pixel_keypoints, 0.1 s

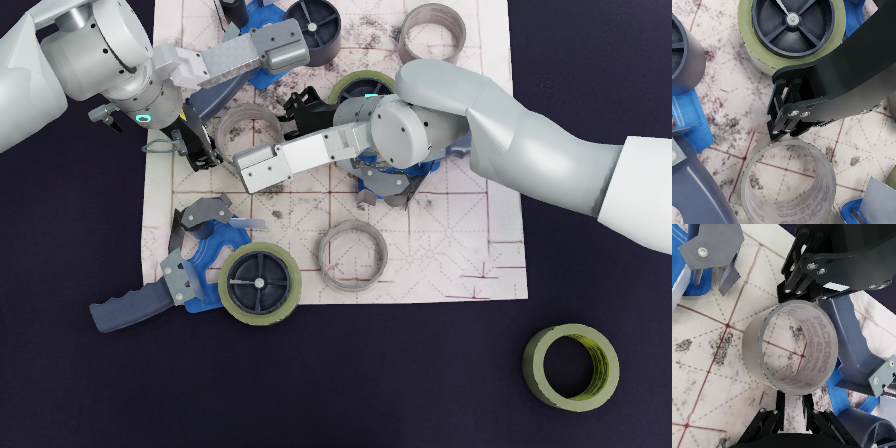R -58 -122 821, -54 -12 84, -31 -89 -32, 15. L -155 -89 815, 20 25 95, 37 87 -31, 14. Camera 828, -1 -20 -98

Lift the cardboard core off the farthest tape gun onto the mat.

R500368517453386513444353515 L342340517389417513379379515
